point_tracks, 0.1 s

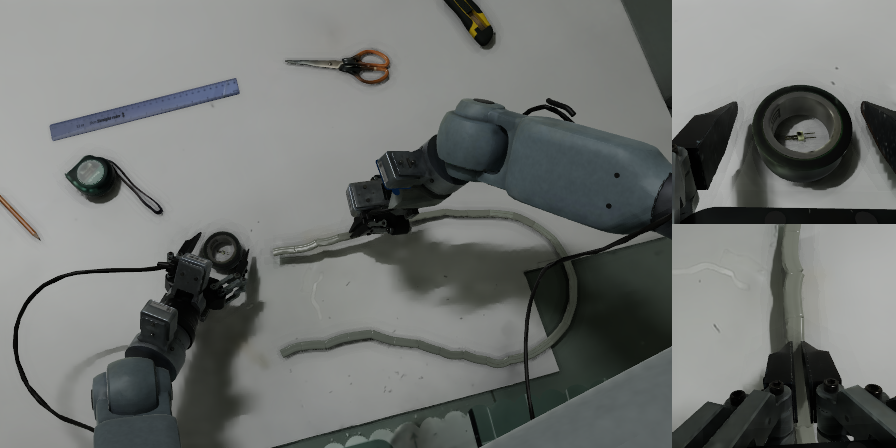R 28 13 1208, -49 39 78, -26 -92 30, 6. L -173 31 1222, 29 -64 72, 94 32 -10, 78. Camera 1194, 0 -30 -95
0: (397.5, 199.8, 1.115)
1: (356.5, 240.6, 1.204)
2: (351.8, 224.7, 1.212)
10: (190.4, 299.1, 1.136)
11: (253.1, 254.6, 1.217)
12: (193.7, 234.0, 1.226)

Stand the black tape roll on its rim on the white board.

0: (397.5, 199.8, 1.115)
1: (355.9, 238.6, 1.205)
2: (352.3, 226.5, 1.211)
10: (190.8, 301.6, 1.141)
11: (243.4, 254.0, 1.224)
12: (203.9, 240.5, 1.231)
